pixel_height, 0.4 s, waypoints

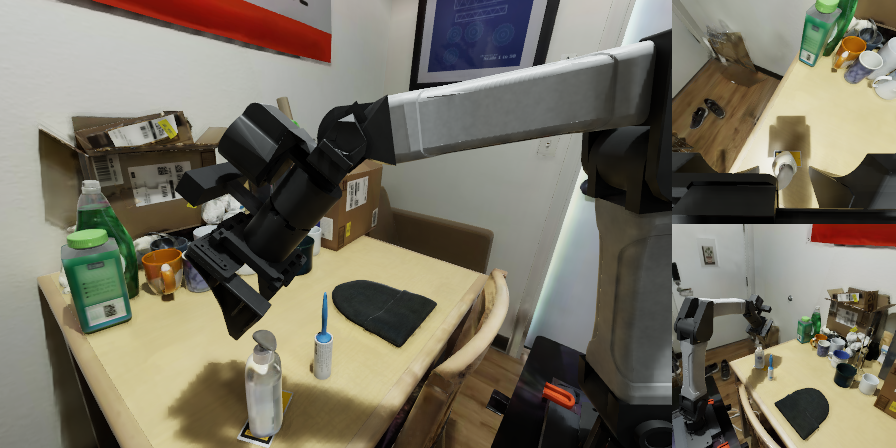R -91 233 319, -59 79 15, 23 -2 97, 74. Camera 425, 2 33 95, 100 -5 0

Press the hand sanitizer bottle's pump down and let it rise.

R260314190497502494426
